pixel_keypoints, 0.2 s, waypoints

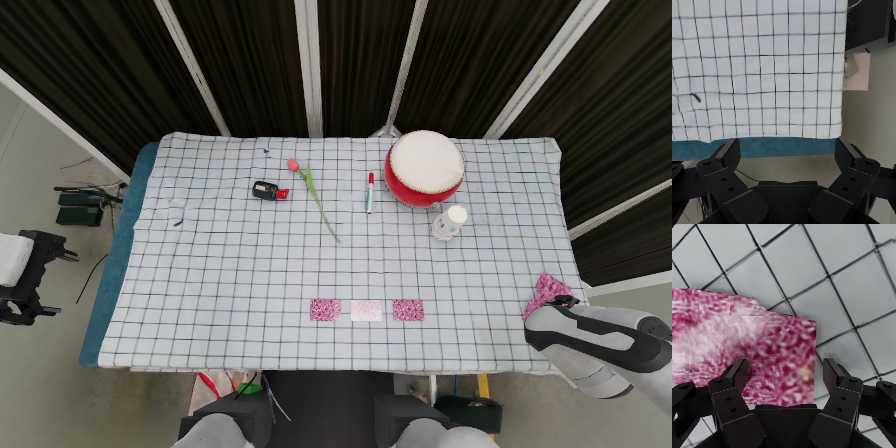R 566 259 829, 7 21 98, -49 86 -15, 66. L -491 108 546, 0 37 93, -4 93 -37, 85. Camera 877, 2 -37 -93

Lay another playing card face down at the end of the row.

R736647500711621499700659500 L161565499
